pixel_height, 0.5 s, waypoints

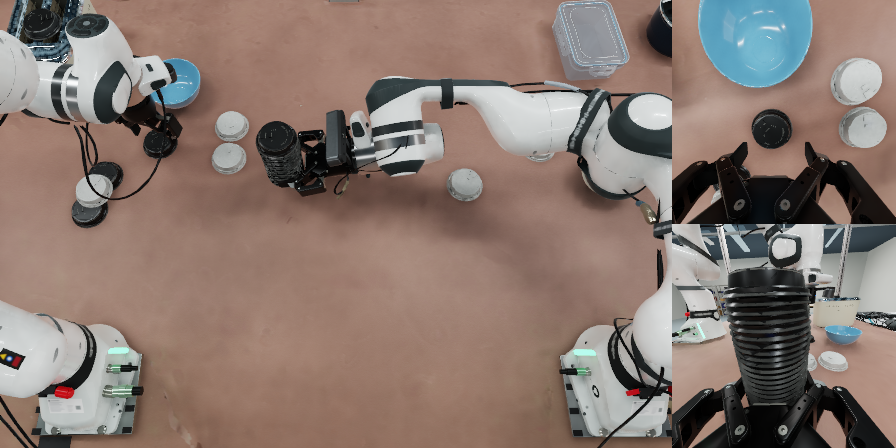R -135 953 507, -97 26 -1, -1 0 100, 84. L -433 981 601, -2 100 0, 96 2 -26, 89. Camera 1034, -1 93 36, 100 1 0

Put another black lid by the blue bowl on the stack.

R280167080500500500489 L155136037500498498501
